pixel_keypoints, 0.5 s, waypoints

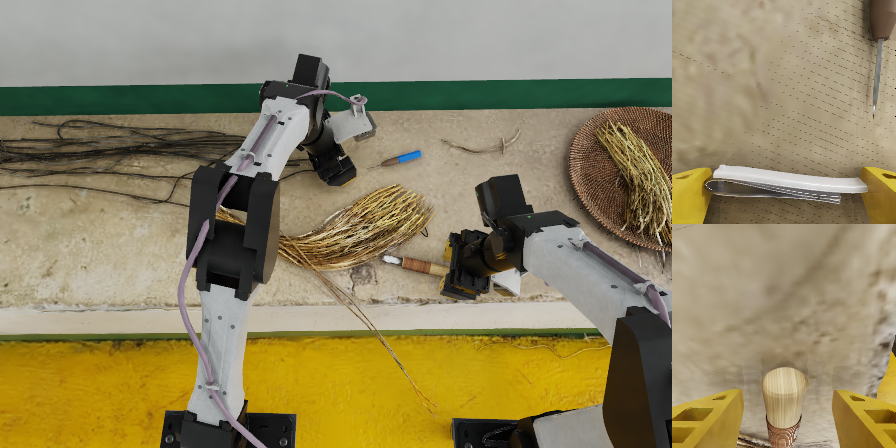R 198 83 790, -30 29 91, -22 90 -37, 46. L 4 -133 883, 38 20 90, 40 85 -36, 77. Camera 787, 0 -37 -93

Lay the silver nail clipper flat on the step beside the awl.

R650550511612545511607602509 L476365500508416508496383492
